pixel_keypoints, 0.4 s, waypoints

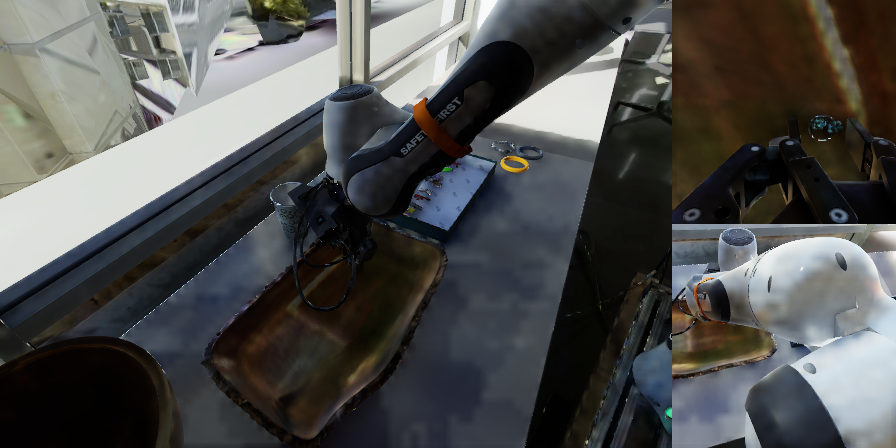R 36 69 742, 4 75 66, -45 -57 69, 39. Camera 574, -4 -75 -66

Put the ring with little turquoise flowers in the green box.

R516488510522566512510541506
